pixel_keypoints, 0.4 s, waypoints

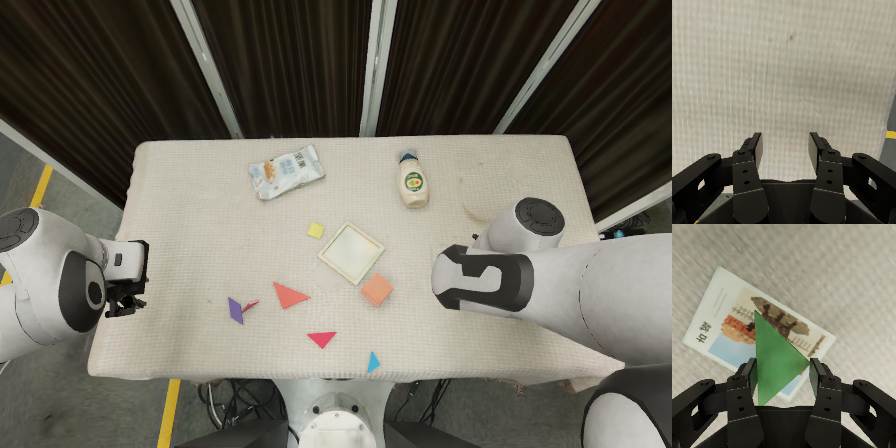R 298 121 837, 1 41 91, -67 68 -29, 46. L -405 138 770, 1 40 92, 10 91 -40, 42. Camera 866, -1 -40 -92

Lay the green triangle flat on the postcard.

R656557515640576506634588520 L271576500303620502306580498
